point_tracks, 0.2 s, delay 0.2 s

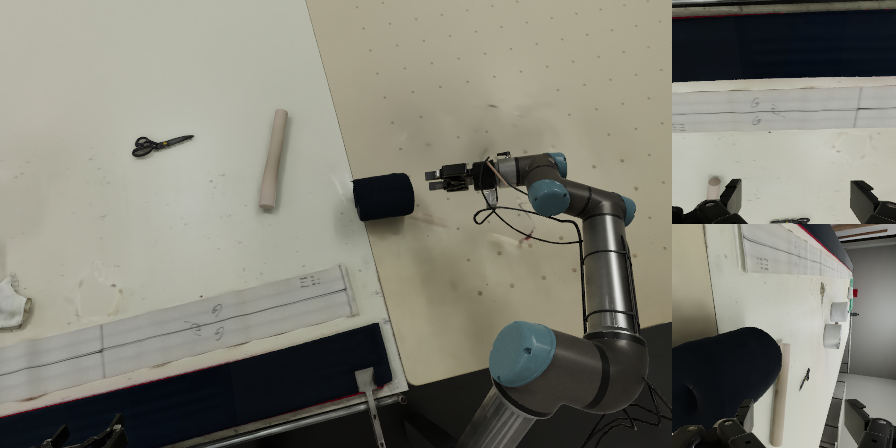R 250 -115 1048, -94 7 34, -35 -23 -91, 76. L -413 342 661, -9 -19 98, -98 18 -6, 87. Camera 1175, 3 -30 -95
0: (475.3, 176.5, 1.007)
1: (430.6, 187.2, 1.092)
2: (425.9, 175.4, 1.004)
10: (50.0, 483.6, 0.544)
11: (62.2, 430.6, 0.658)
12: (126.0, 417.4, 0.664)

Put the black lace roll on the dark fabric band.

0: (462.8, 180.6, 1.119)
1: (420.9, 191.6, 1.188)
2: (420.1, 179.5, 1.099)
